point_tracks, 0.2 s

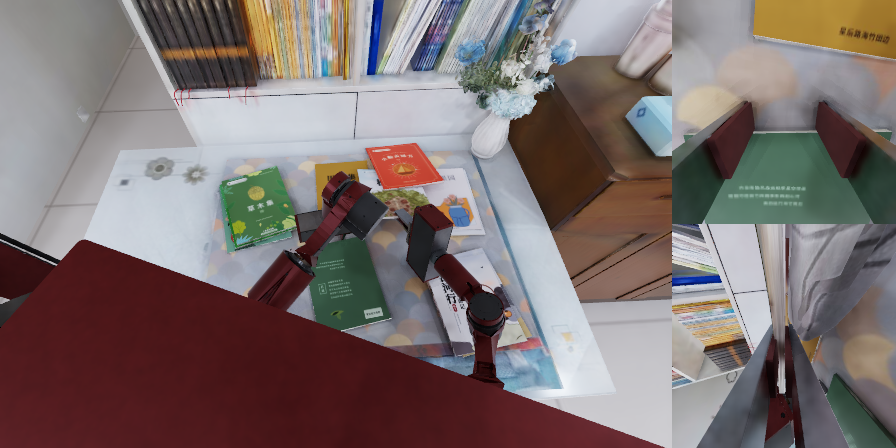R 157 -21 771, -38 -59 71, 3 76 65, 4. L -14 33 819, -5 33 94, 97 -19 12, 50. Base. Head 19 57. Camera 725, 0 -54 -84
0: (430.4, 247.6, 0.685)
1: (401.8, 211.5, 0.763)
2: (400.7, 219.3, 0.778)
10: (332.5, 220.9, 0.706)
11: (344.1, 234.3, 0.823)
12: (317.2, 239.7, 0.815)
base: (0.000, 0.000, 0.000)
head: (0.330, 1.001)

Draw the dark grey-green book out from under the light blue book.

0: (429.0, 247.1, 0.684)
1: (400.1, 211.6, 0.762)
2: (399.3, 218.1, 0.775)
10: (334.7, 231.2, 0.692)
11: (346.2, 243.5, 0.809)
12: (318.7, 248.7, 0.801)
head: (0.329, 1.000)
